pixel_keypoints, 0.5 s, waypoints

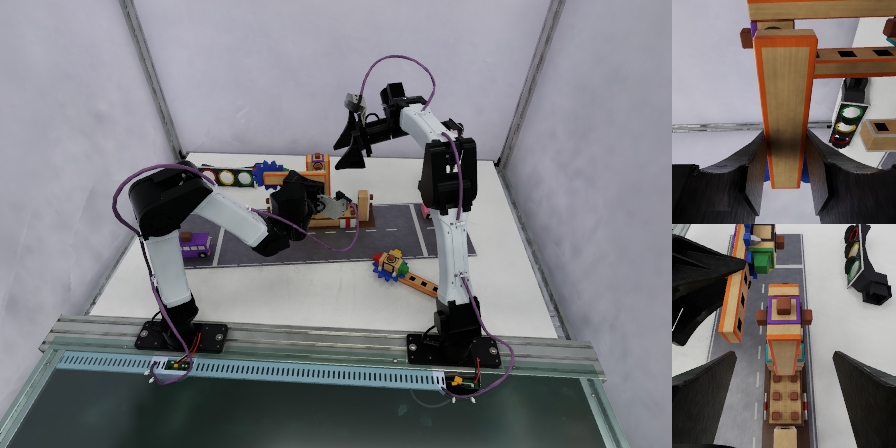R 5 -184 1043, -96 23 15, -5 -68 73, 87. L -104 -116 1018, 13 -68 72, -1 73 68, 31. Camera 819, -1 -73 -69

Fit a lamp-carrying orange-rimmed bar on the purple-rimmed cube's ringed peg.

R546380502503413504501382499 L450471498459430487459421508
